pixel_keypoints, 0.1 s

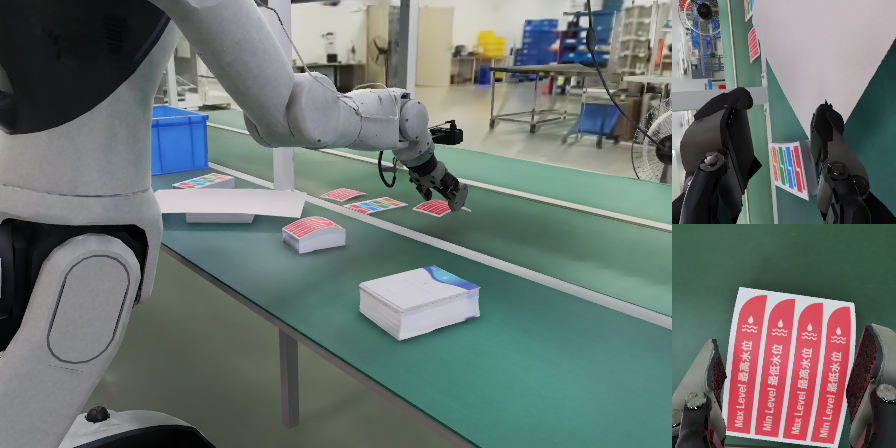R 235 -50 1199, 50 59 64, 70 16 -70, 79. L -451 -122 1229, 94 33 8, -33 94 9, 34. Camera 370, 0 -95 -31

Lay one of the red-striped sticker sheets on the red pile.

R586404496591455495627463499 L244390500292438500300398500
